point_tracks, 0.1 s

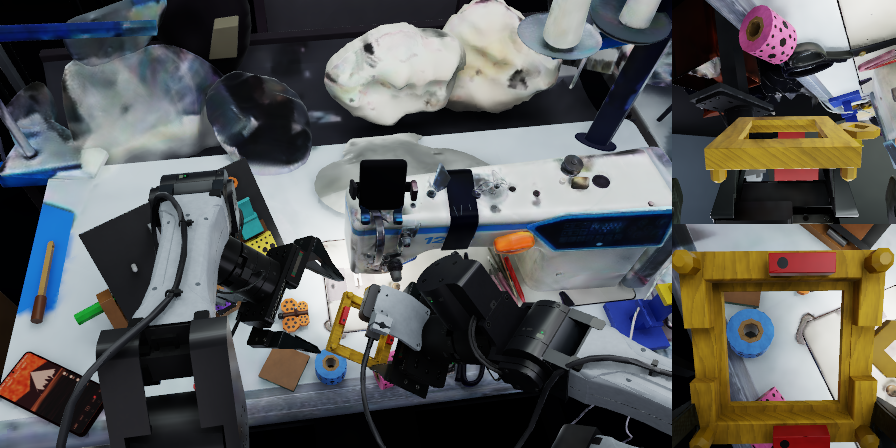R 69 154 729, -58 17 80, 30 -87 40, 81. L -19 113 706, 75 48 45, 30 -86 40, 98. Camera 820, 0 -58 -81
0: (455.0, 338.9, 0.633)
1: (377.4, 376.6, 0.709)
2: (397.2, 304.2, 0.750)
10: (244.3, 270.9, 0.651)
11: (335.4, 270.5, 0.729)
12: (306.6, 355.3, 0.682)

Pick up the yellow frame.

0: (454.6, 338.3, 0.633)
1: (378.1, 370.5, 0.712)
2: (395.1, 308.0, 0.747)
10: (247.0, 271.9, 0.653)
11: (337.6, 271.1, 0.731)
12: (308.9, 356.1, 0.684)
